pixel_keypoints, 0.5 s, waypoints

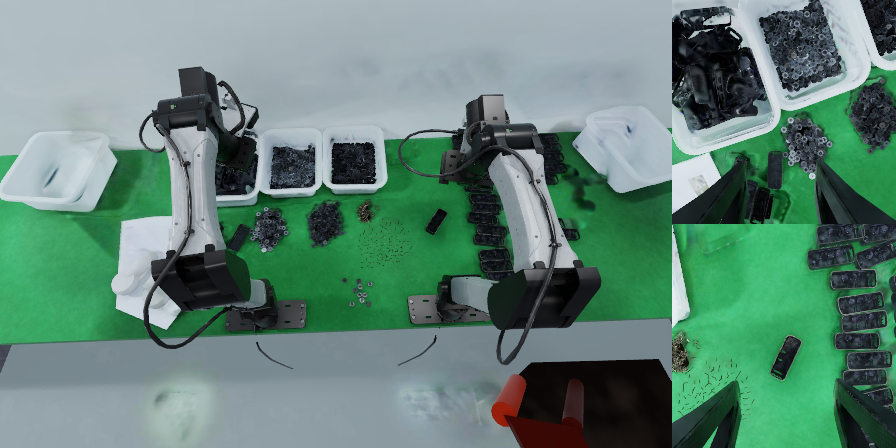R 283 -108 758, 7 9 99, 99 14 -8, 61. L -211 -146 727, 6 5 100, 95 29 -7, 45. Camera 838, -2 -46 -89

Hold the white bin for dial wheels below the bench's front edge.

R608463636590471618616491602 L414385610436430586424402593
